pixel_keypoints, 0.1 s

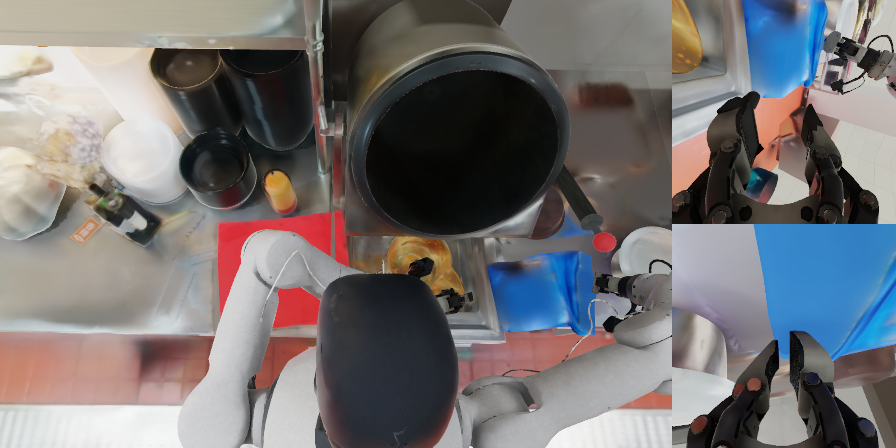R 722 164 1178, -8 5 100, -97 -22 -7, 9. L 320 188 1078, 82 -10 57, 51 -34 -79, 35. Camera 1256, 1 -33 -94

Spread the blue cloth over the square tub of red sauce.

R793595505763589504756587504 L590624492633605489614613495
